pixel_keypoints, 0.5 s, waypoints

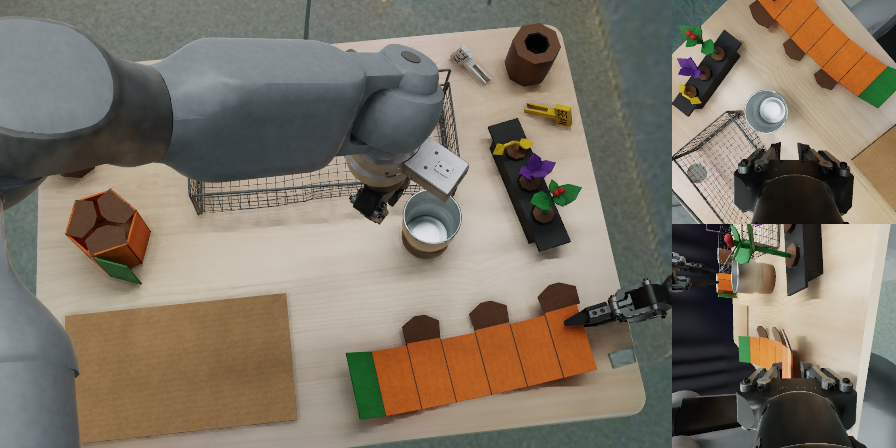R 313 128 1059, -86 32 40, 47 20 86, 27. L 63 -16 1019, 7 32 95, -59 78 -22, 26. Camera 1077, 0 -33 -94

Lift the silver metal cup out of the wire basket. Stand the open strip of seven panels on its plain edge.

R830607500734644502741649498 L584432510585501509593456509
